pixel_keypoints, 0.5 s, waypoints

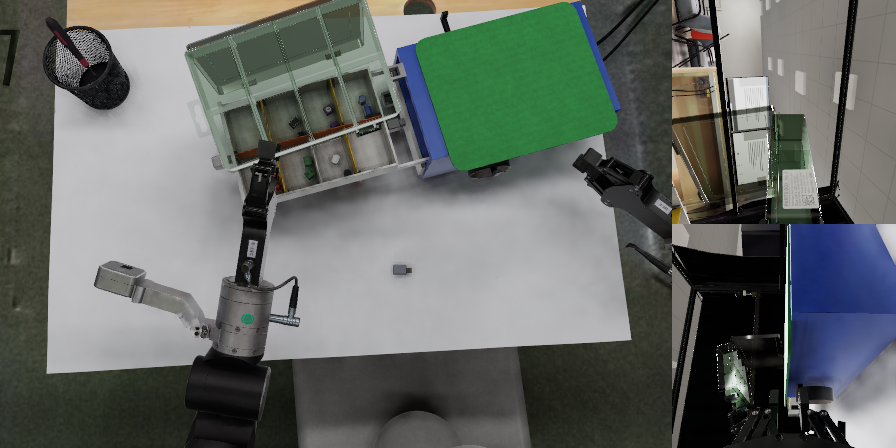R 322 -77 740, -77 -62 12, 1 17 99, 19. L -72 -71 620, 17 -98 -7, 1 8 -100, 43. Camera 816, 0 -17 -98

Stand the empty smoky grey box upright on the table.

R831497500760402497745416503 L400537497402371500397368428
